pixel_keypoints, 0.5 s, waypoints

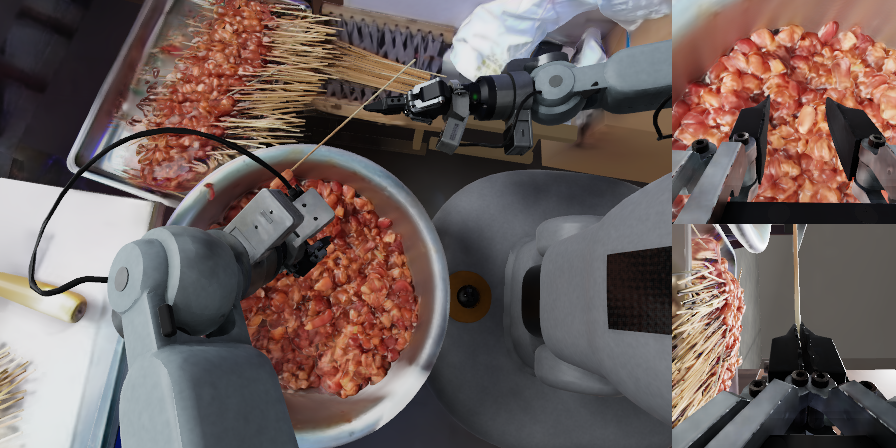R 51 -182 674, -100 8 -2, 1 -19 -98, 2. L -24 7 629, 35 -14 92, 64 76 -13, 35. Camera 1076, 0 -18 -98

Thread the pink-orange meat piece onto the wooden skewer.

R608319500532331497533324504 L475591564519590551499542553
